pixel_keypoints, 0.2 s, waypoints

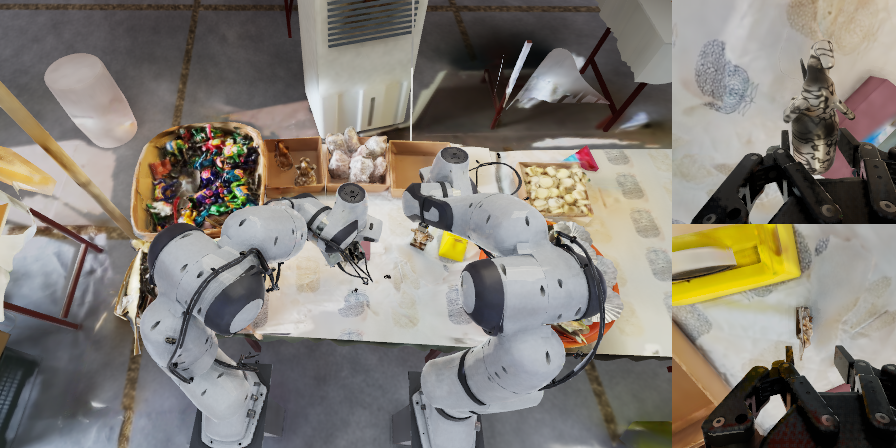R 290 1 1269, 0 50 86, -52 74 -43, 46. L 42 94 1255, 0 49 87, -50 -75 43, 52. Camera 1250, 0 -50 -87

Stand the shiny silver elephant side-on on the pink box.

R598470500 L515495515513516507515530519
